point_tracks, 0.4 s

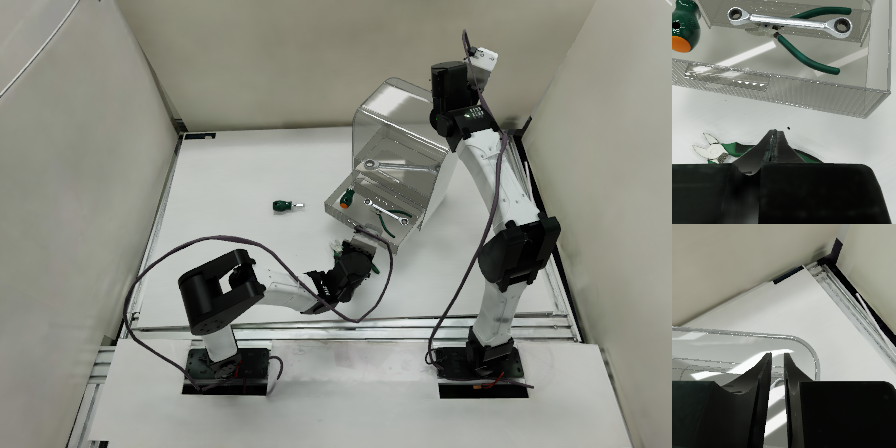R 298 -278 878, 49 -51 70, 85 45 -27, 10. L 74 63 972, 38 -60 71, 91 36 -18, 0. Camera 956, -3 -52 -85
0: (447.5, 123.2, 0.794)
1: (455.8, 104.8, 0.882)
2: (467.5, 109.4, 0.874)
10: (347.9, 280.0, 0.887)
11: (367.6, 249.2, 0.970)
12: (360.5, 246.4, 0.974)

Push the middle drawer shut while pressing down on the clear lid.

0: (447.2, 124.5, 0.796)
1: (455.1, 107.2, 0.887)
2: (466.6, 111.4, 0.879)
10: (352.1, 282.8, 0.896)
11: (371.2, 249.6, 0.973)
12: (364.0, 247.1, 0.978)
